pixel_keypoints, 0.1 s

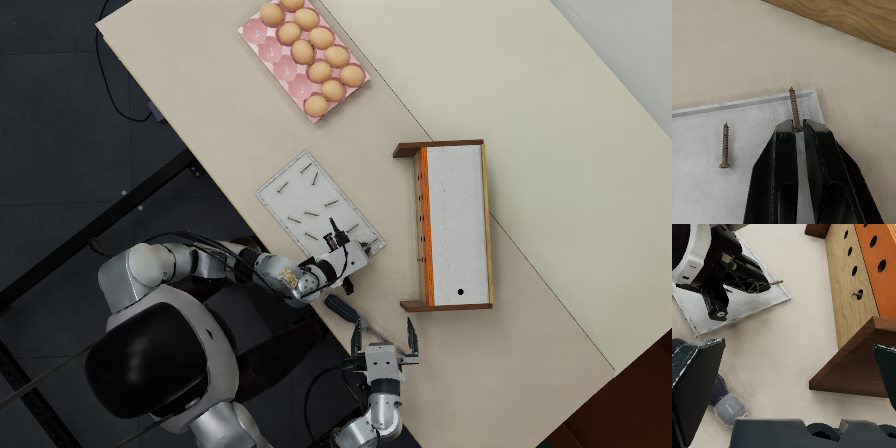R 85 178 1103, 2 -85 53, 99 -8 -15, 82. L 55 46 1191, 68 -39 62, 51 86 -3, 6. Camera 1221, 0 -4 -100

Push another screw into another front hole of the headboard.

L489574479539549478535534478
